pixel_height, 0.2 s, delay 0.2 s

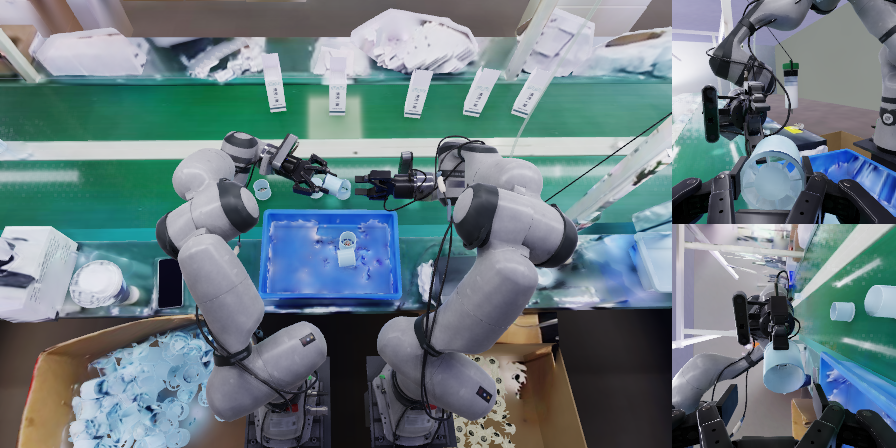R 75 1000 651, -100 6 5, 6 100 6, 76. L -4 1007 662, 91 5 -41, -41 5 -91, 57. Camera 1220, 1 89 46, 100 -1 0

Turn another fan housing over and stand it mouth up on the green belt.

R356182229502502504499 L330178233500499493460
